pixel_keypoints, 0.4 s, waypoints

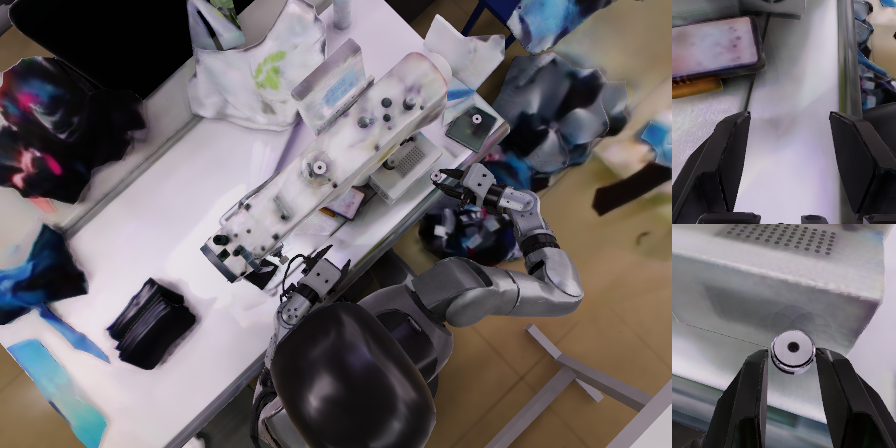R 233 -101 738, -76 -39 52, 49 -87 6, 25. L 5 70 725, 55 -61 56, 76 64 -4, 45. Camera 792, 0 -7 -100

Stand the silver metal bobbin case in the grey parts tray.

R678438516632394520647382519 L469608500515563500490533500
